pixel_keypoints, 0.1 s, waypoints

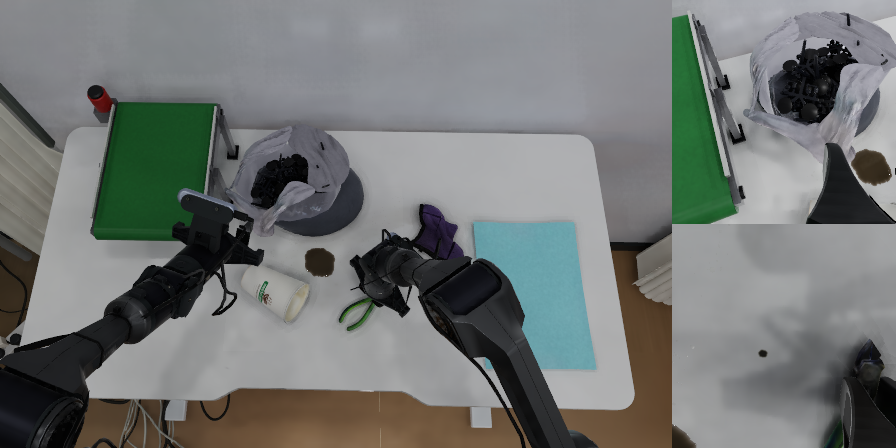R 85 143 1130, 2 38 93, 67 68 -29, 11. L -161 0 918, 27 -41 87, 94 31 -15, 35. Camera 1116, -1 -37 -93

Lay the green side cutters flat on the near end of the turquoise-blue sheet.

R546576481539597481546608484 L367549499419509500386491500
